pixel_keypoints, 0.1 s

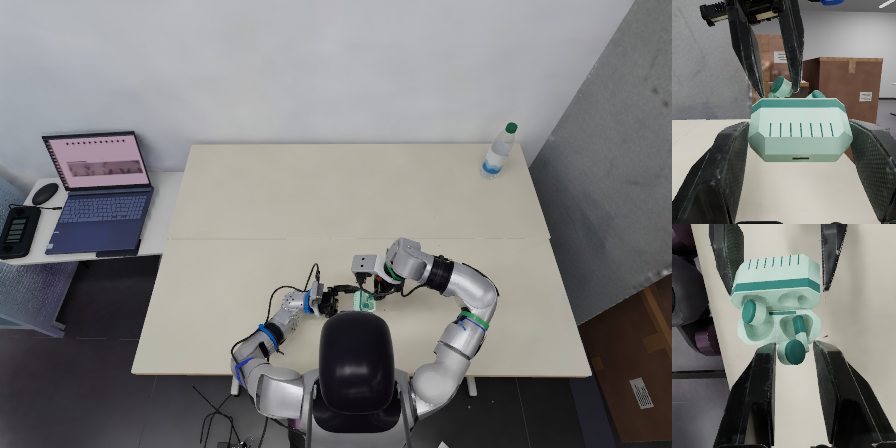R 99 169 929, -27 64 72, 14 -71 69, 18. L 55 192 949, 94 -11 -32, -8 85 -52, 53. Camera 1049, -2 -52 -85

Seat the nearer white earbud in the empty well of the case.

R559560498540608504540595493 L478618499522633503523600494
